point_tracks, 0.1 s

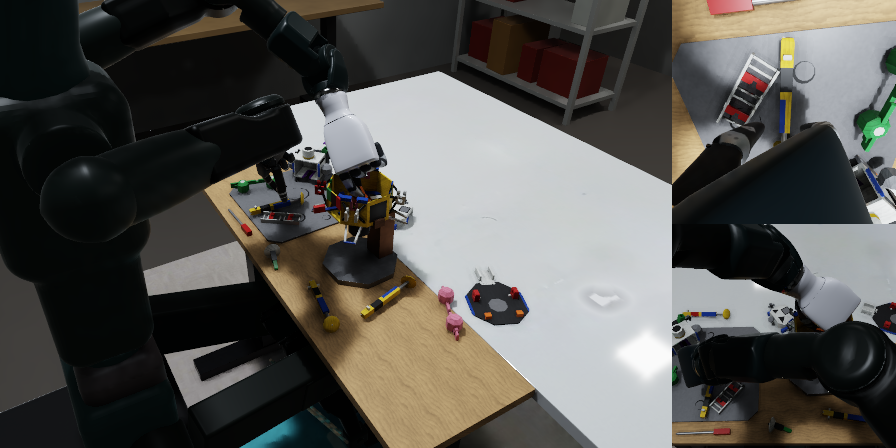R -127 -68 1297, 13 76 64, -43 -53 73, 34, tips -29 53 215, -22 103 208, -28 67 143, -46 80 131, -69 90 130. L 47 -61 1056, 26 78 57, 10 57 -82, 27, tips 7 70 218, 1 117 214, 16 74 153, 34 84 140, 58 94 142. Camera 747, -1 -81 -58
0: (271.3, 151.9, 1.221)
1: (286.0, 200.8, 1.278)
2: (277.8, 189.5, 1.317)
3: (-0.029, 0.053, 0.215)
4: (-0.022, 0.103, 0.208)
5: (-0.028, 0.067, 0.143)
6: (-0.046, 0.080, 0.131)
7: (-0.069, 0.090, 0.130)
10: (345.1, 137.9, 0.987)
11: (362.6, 198.8, 1.037)
12: (359.1, 186.0, 1.075)
13: (0.007, 0.070, 0.218)
14: (0.001, 0.117, 0.214)
15: (0.016, 0.074, 0.153)
16: (0.034, 0.084, 0.140)
17: (0.058, 0.094, 0.142)

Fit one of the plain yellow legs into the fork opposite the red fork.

0: (272.6, 151.9, 1.225)
1: (287.8, 200.4, 1.282)
2: (279.9, 189.8, 1.319)
3: (-0.028, 0.053, 0.215)
10: (345.8, 137.2, 0.988)
11: (362.6, 194.2, 1.048)
12: (361.1, 188.8, 1.065)
